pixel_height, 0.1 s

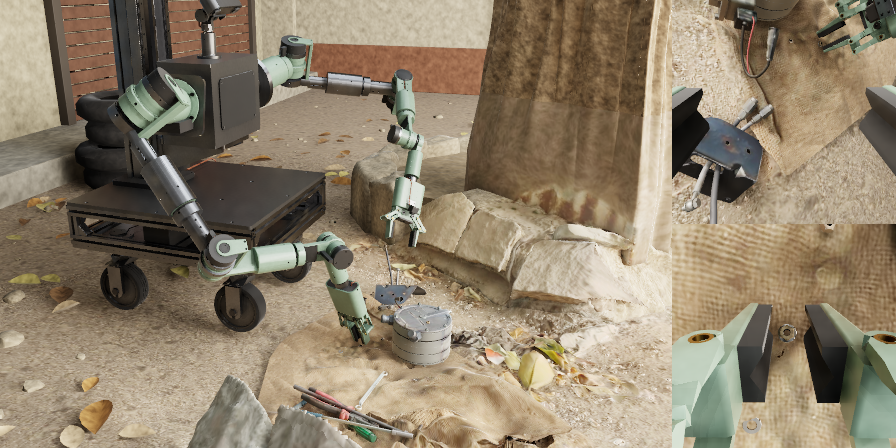R 69 928 1634, 27 93 23, 76 -6 -65, 17. L 192 738 1860, -19 78 -60, -84 -45 -31, 75. Camera 962, 0 34 94, 100 0 0

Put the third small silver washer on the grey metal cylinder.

R360337033499500500501 L401243224500500499501
